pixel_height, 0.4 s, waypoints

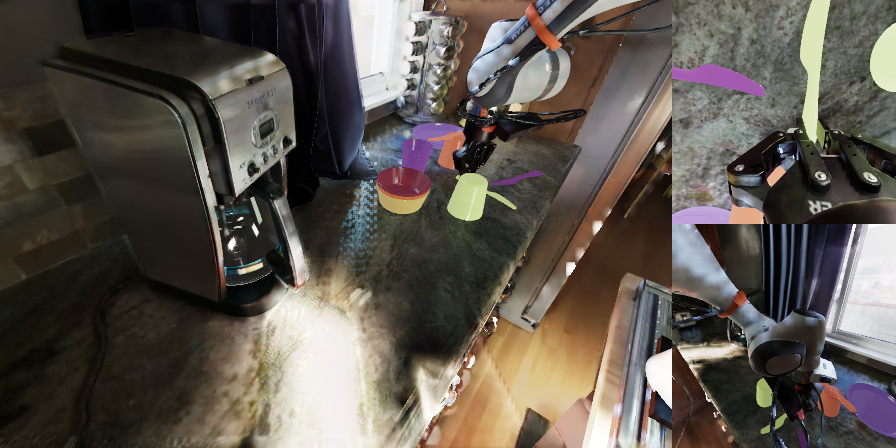R 339 412 732, 0 100 1, -84 0 -54, 21. Camera 428, 1 61 79, 100 -1 0

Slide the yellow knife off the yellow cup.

R466178015499500500480
